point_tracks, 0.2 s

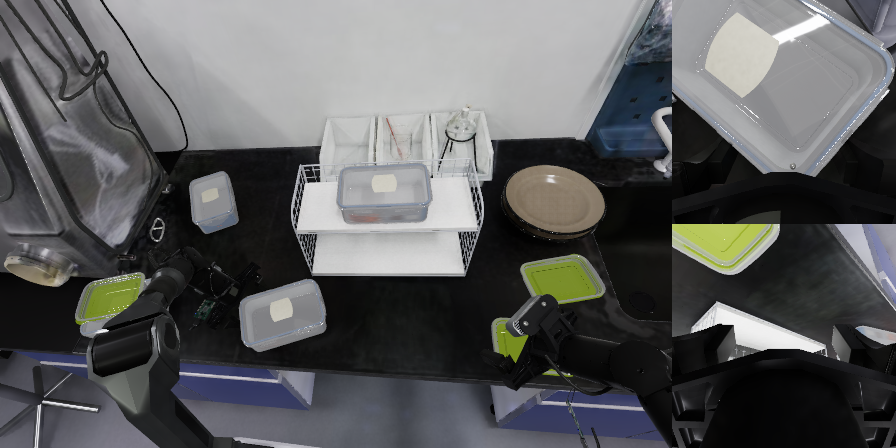R 303 202 622, -32 11 94, -77 54 -33, 86. L -201 201 858, 49 54 69, -56 80 -22, 85. Camera 813, -13 -60 -79
0: (571.7, 354.3, 0.510)
1: (525.0, 319.3, 0.640)
2: (488.4, 358.2, 0.605)
10: (218.3, 285.8, 0.776)
11: (240.4, 324.8, 0.846)
12: (266.8, 288.1, 0.870)

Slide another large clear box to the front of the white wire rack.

0: (571.8, 354.3, 0.509)
1: (525.1, 319.2, 0.640)
2: (488.4, 358.1, 0.605)
10: (237.4, 286.9, 0.769)
11: (257.2, 328.8, 0.833)
12: (285.8, 292.9, 0.856)
